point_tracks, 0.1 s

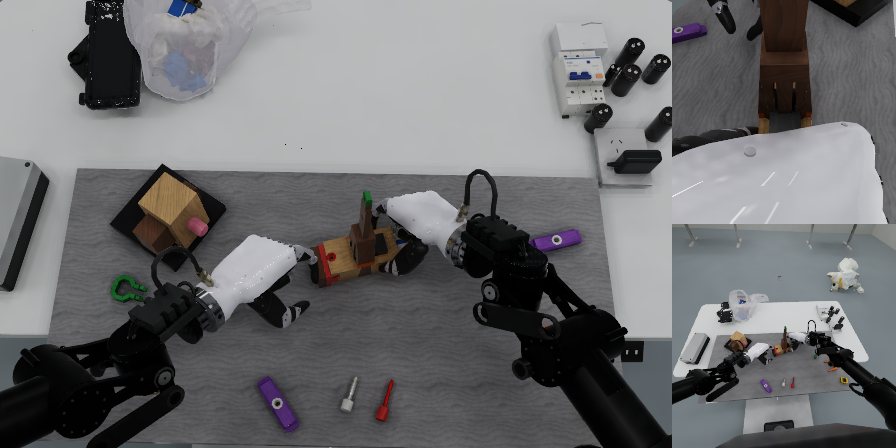R 59 35 962, -74 41 53, -23 -90 36, 50, tips -57 106 187, -62 177 204, -63 120 151, -83 124 141, -103 129 132. L -33 90 909, 76 40 52, 34 -92 20, 24, tips 37 114 188, 39 175 198, 43 127 147, 64 131 139, 85 135 132. Camera 977, 0 -36 -93
0: (448.3, 213.5, 0.898)
1: (384.2, 271.5, 0.949)
2: (371.7, 226.4, 0.975)
3: (-0.057, 0.106, 0.187)
4: (-0.062, 0.177, 0.204)
5: (-0.063, 0.120, 0.151)
6: (-0.083, 0.124, 0.141)
7: (-0.103, 0.129, 0.132)
10: (236.1, 258.4, 0.847)
11: (316.7, 276.2, 0.913)
12: (305.2, 307.1, 0.905)
13: (0.037, 0.114, 0.188)
14: (0.039, 0.175, 0.198)
15: (0.043, 0.127, 0.147)
16: (0.064, 0.131, 0.139)
17: (0.085, 0.135, 0.132)

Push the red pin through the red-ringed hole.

0: (448.2, 213.6, 0.898)
1: (379.6, 255.2, 0.958)
2: (376.1, 242.2, 0.966)
10: (248.4, 260.0, 0.841)
11: (325.5, 286.7, 0.907)
12: (309.7, 315.3, 0.901)
